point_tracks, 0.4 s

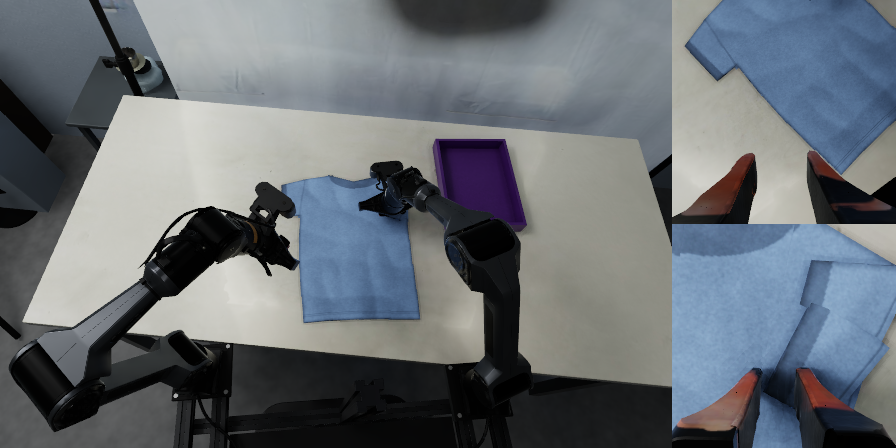R 133 -38 1070, -6 21 98, 99 -11 9, 25. L -119 36 803, 24 11 96, 79 55 -26, 35. Camera 952, 2 -46 -89
0: (395.9, 197.1, 0.953)
1: (378.2, 210.3, 1.068)
2: (394.9, 208.6, 1.072)
10: (248.9, 237.3, 0.687)
11: (286.5, 250.2, 0.796)
12: (265.6, 234.4, 0.810)

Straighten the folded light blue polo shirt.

0: (395.1, 196.2, 0.949)
1: (377.7, 210.3, 1.064)
2: (394.0, 208.5, 1.068)
10: (248.9, 237.3, 0.687)
11: (286.7, 250.2, 0.796)
12: (265.5, 234.2, 0.810)
